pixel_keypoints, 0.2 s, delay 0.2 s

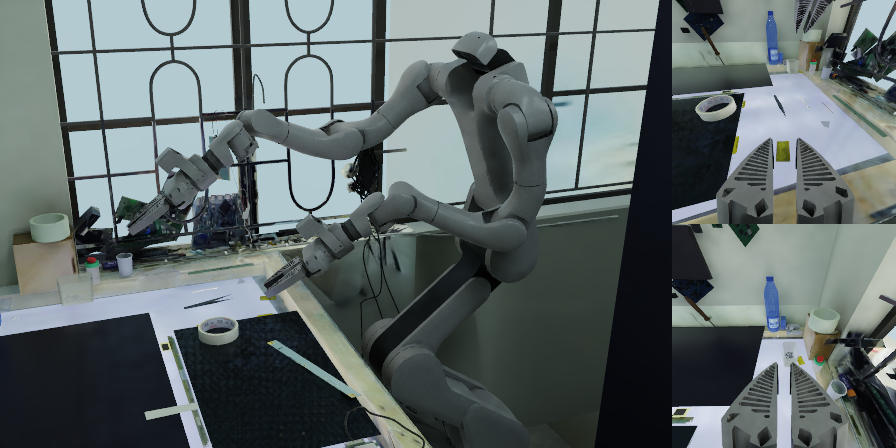R -499 7 1808, -76 65 -5, -34 -32 89, 21. L -166 161 1851, -81 58 10, -13 -34 93, 41. Camera 814, 0 -94 -34

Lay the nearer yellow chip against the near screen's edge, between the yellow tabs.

R337457500301509498299499502 L472559501433591502434609499
